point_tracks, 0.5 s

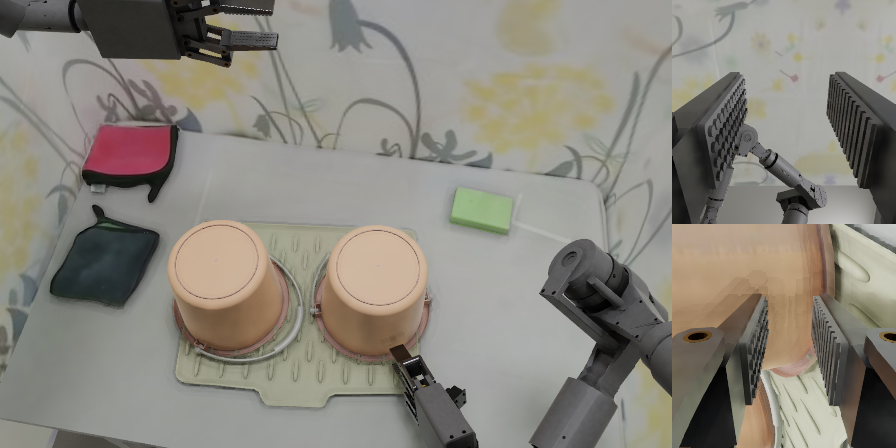R 101 213 903, -29 -45 84, 17 84 51, 23. L -83 -229 671, 100 5 -2, 1 -50 -87, 41. Camera 941, 0 -50 -87
0: (435.4, 418.3, 0.802)
1: (399.7, 351.6, 0.892)
2: (403.0, 371.7, 0.914)
10: (160.0, 19.0, 0.673)
11: (261.2, 1.9, 0.644)
12: (266.4, 44.3, 0.698)

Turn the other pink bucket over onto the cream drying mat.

0: (459.6, 451.1, 0.728)
1: (418.1, 356.1, 0.784)
2: (418.6, 389.0, 0.842)
10: (160.0, 19.2, 0.673)
11: (261.0, 0.7, 0.643)
12: (266.5, 45.3, 0.699)
